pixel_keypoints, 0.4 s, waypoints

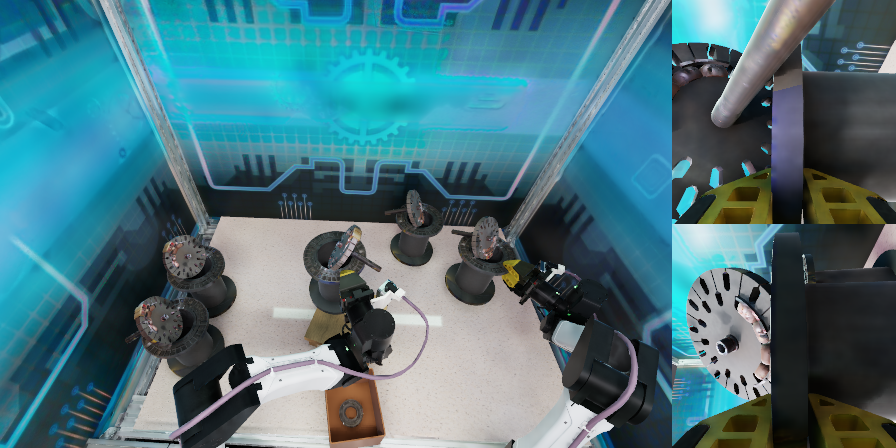R 462 116 852, -62 -58 54, -3 70 72, 13. L 21 121 725, -32 -70 64, 3 66 75, 13. Camera 895, 1 -68 -73

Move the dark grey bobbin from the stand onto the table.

R706620537665573540662579528 L535680502516610497517603512
